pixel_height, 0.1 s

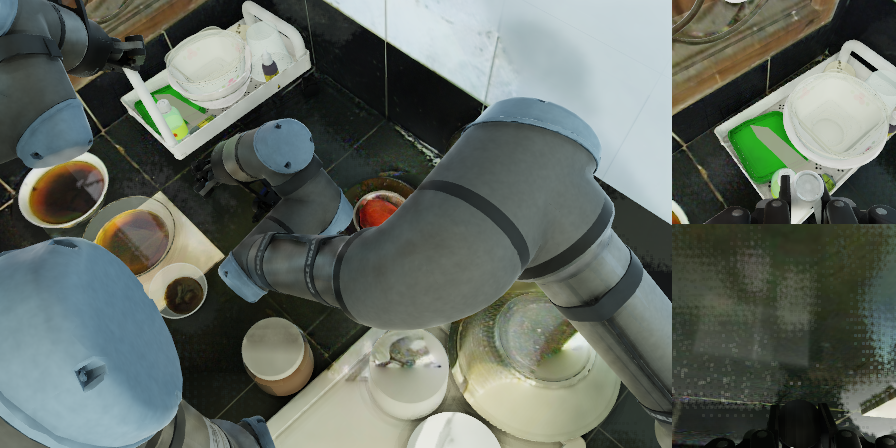R -314 855 605, -62 69 37, -51 0 -86, 30. L -367 610 633, 6 82 57, 99 -11 6, 19. Camera 887, -8 87 49, 100 9 0

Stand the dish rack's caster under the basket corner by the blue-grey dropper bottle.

R197169024499501500470 L127064277500500500481
